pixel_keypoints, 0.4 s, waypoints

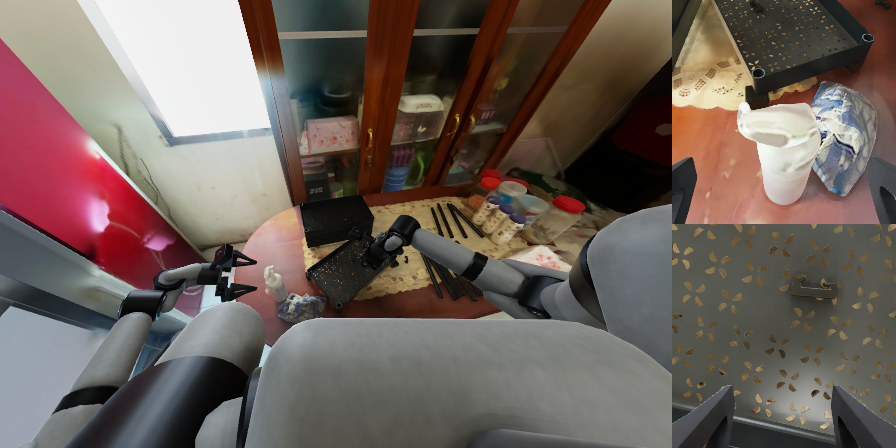R 112 133 687, -28 51 81, 59 -58 57, 50. L -253 155 572, 83 17 53, 29 68 -67, 89. Base. Camera 691, 0 -70 -72

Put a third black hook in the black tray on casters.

R582595364556629361562597389 L371574500417600500418554500 B500500500
